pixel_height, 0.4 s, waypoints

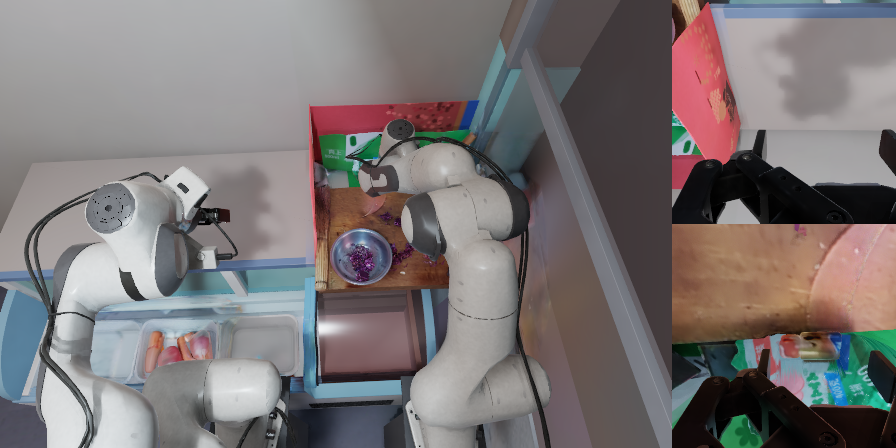R 148 1076 813, -1 97 26, -100 -1 3, 78. L -313 731 448, 0 88 48, -100 2 -3, 87. Camera 1136, -2 86 51, 100 2 0

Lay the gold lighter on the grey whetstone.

R386179052499499498501 L203219405500500500501
